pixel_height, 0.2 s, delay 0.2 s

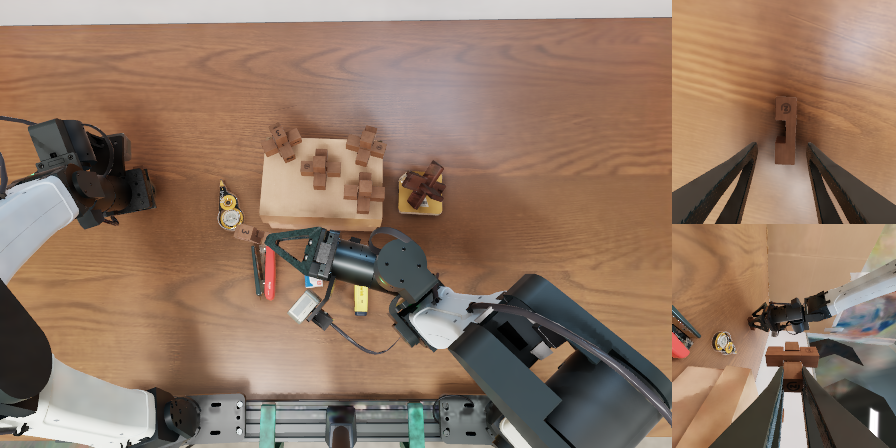R -90 545 112, -96 0 27, -3 -99 -10, 17. L -372 686 233, -7 94 33, 98 0 19, 52. Camera 705, -1 97 25, 100 1 0

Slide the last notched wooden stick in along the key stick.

R275242160500500500483 L138194018500500500496
